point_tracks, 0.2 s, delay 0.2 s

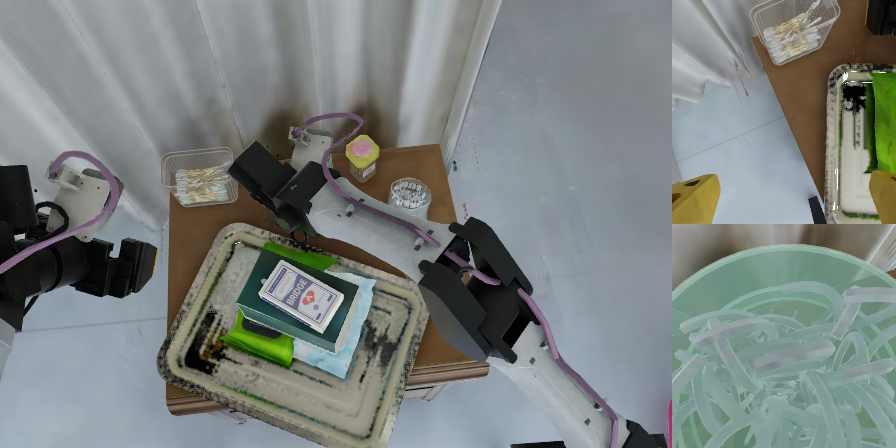R -40 -63 931, 10 -24 96, 99 14 -7, 56. L -281 27 701, 16 -12 98, 96 25 -13, 86. Camera 847, -2 -41 -91
0: (300.0, 200.8, 0.816)
1: (289.3, 182.9, 0.934)
2: (334.3, 189.2, 0.929)
10: (45.7, 263.6, 0.584)
11: (148.8, 256.6, 0.695)
12: (71.6, 235.2, 0.708)

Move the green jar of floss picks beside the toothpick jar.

0: (300.8, 202.2, 0.826)
1: (294.6, 179.7, 0.943)
2: (336.3, 186.1, 0.936)
10: (45.6, 263.6, 0.584)
11: (149.2, 256.6, 0.694)
12: (71.1, 235.0, 0.708)
